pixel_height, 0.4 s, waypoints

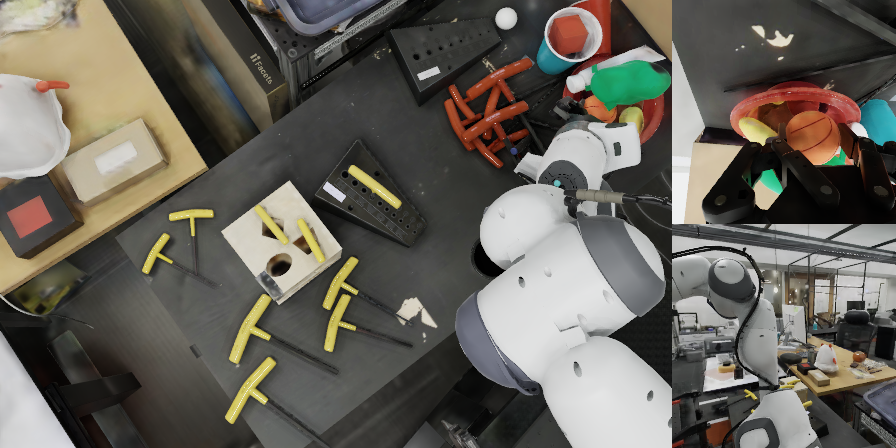R 469 1308 371, 42 75 51, -79 2 62, 59. Camera 1387, 1 99 14, 100 -1 0

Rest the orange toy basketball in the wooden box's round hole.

R580136160493500504460
